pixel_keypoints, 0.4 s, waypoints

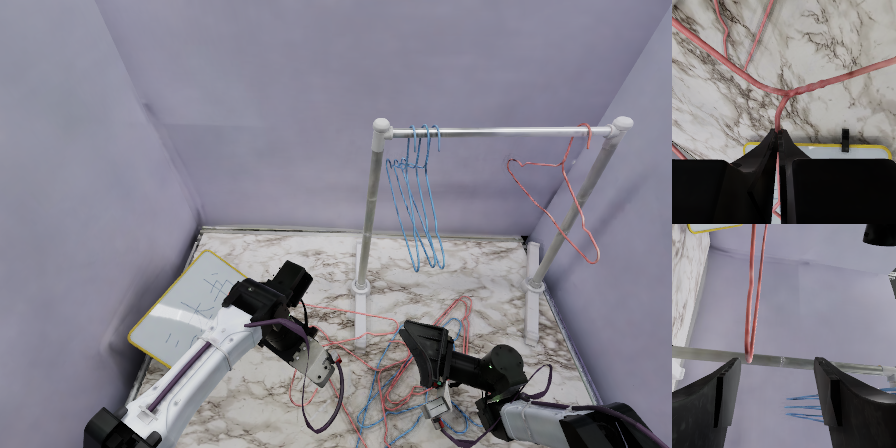R 151 234 739, -95 -25 17, -2 -51 -86, 63. L -101 256 745, 24 62 75, -58 71 -40, 3. Camera 896, 1 -69 -72

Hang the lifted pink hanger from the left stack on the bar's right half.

R616678523557669520561653517 L431640504451682501457672496
